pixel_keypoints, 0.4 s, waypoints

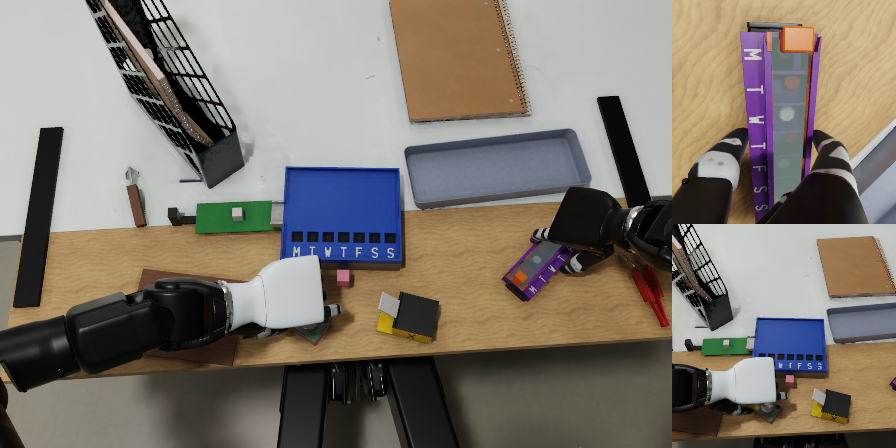R 318 42 950, -13 31 94, -70 -70 14, 50, tips 10 35 210, 15 98 204, -3 54 137, -25 64 135, -47 75 135. L -35 125 865, 27 41 87, 93 -34 -13, 65, tips 4 32 180, 14 145 185, 25 88 133, 47 95 126, 69 106 120. Camera 891, 0 -42 -91

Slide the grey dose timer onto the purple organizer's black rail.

R748506500723563501695524500t500500500i500501500 L445631485506643489443632506t500500500i500500500r500500500
